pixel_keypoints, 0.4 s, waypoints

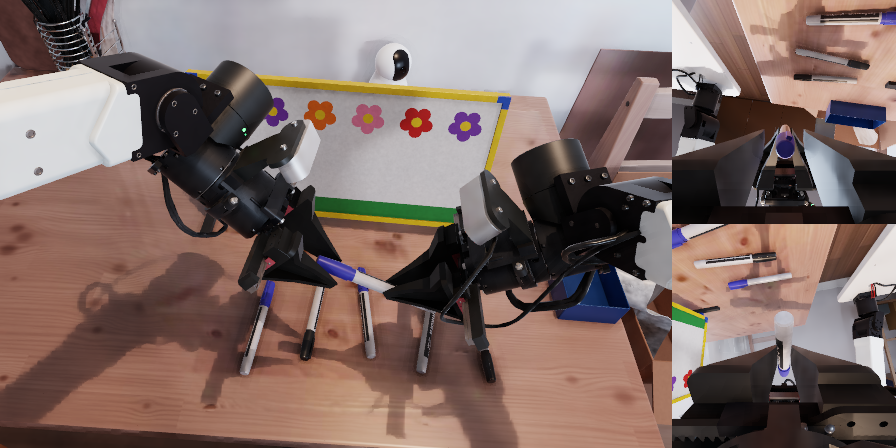R 62 67 485, -87 30 39, -13 63 -76, 12. L -9 45 478, 69 61 38, 14 -63 77, 32. Camera 586, 3 -65 -76

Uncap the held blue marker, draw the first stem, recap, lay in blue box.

R677553500560588490560609510 L404454503495555480492575531
